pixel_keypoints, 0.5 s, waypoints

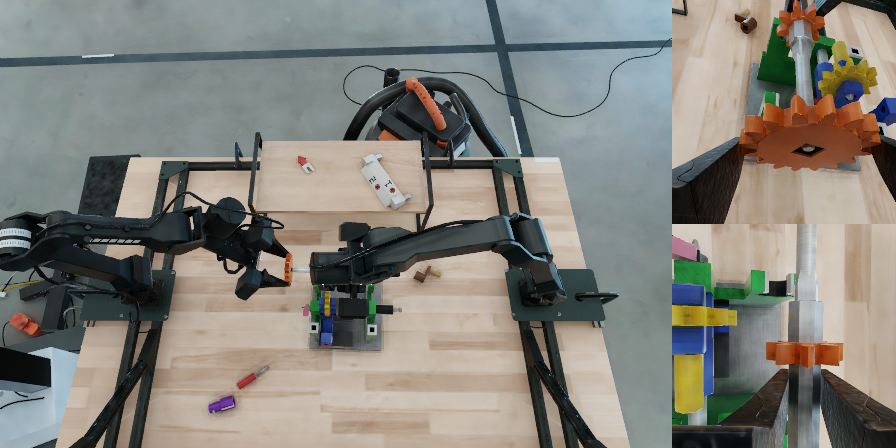R 20 101 924, -24 14 96, 3 -99 15, 16. L -111 98 934, 81 42 41, -4 74 -67, 69. Camera 1042, -2 -43 -90

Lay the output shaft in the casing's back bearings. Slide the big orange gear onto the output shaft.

R526567500509578501509564499 L415534498462590502466546494
